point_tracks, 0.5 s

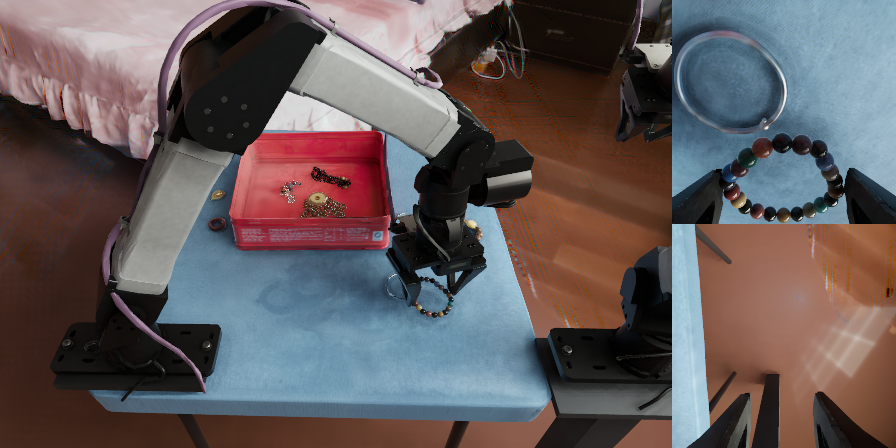R 409 -123 644, 2 46 89, 100 1 -3, 32. L 133 95 659, 3 81 59, 95 -20 23, 61. Camera 557, -1 -72 -70
0: (694.4, 67.2, 0.537)
1: (617.1, 133.3, 0.644)
2: (656.2, 133.5, 0.643)
10: (439.8, 222.5, 0.588)
11: (457.3, 285.7, 0.668)
12: (404.3, 299.2, 0.650)

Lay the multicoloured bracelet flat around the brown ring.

0: (694.2, 67.4, 0.537)
1: (616.9, 133.5, 0.644)
2: (656.2, 133.7, 0.643)
10: (413.4, 158.0, 0.536)
11: (436.7, 229.3, 0.622)
12: (385.9, 251.5, 0.595)
